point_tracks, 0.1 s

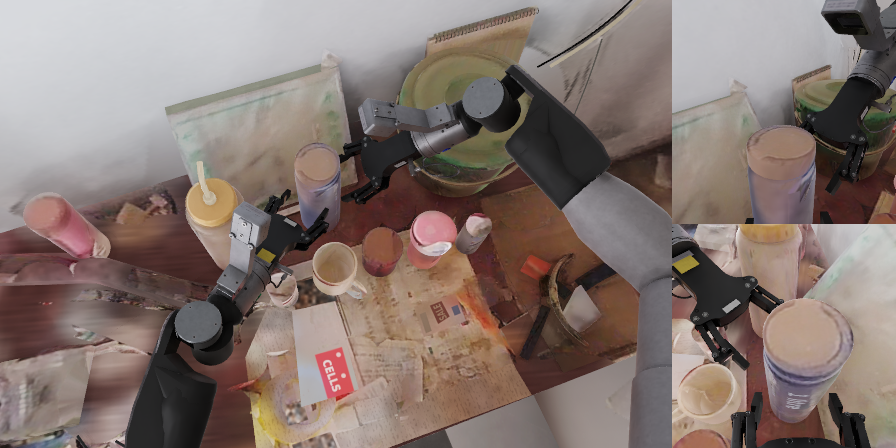R 17 -77 866, -78 36 51, -18 -92 36, 63. L -53 -28 851, 47 -67 57, 87 46 -18, 64. Camera 933, 0 -38 -93
0: (408.0, 146.1, 0.805)
1: (351.1, 200.0, 0.852)
2: (341.5, 155.6, 0.881)
10: (262.4, 259.1, 0.782)
11: (325.6, 218.8, 0.843)
12: (281.5, 195.3, 0.858)

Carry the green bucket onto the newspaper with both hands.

0: (408.7, 145.0, 0.805)
1: (351.6, 198.7, 0.852)
2: (342.3, 154.2, 0.882)
10: (262.1, 259.0, 0.782)
11: (325.4, 218.7, 0.843)
12: (281.2, 195.2, 0.858)
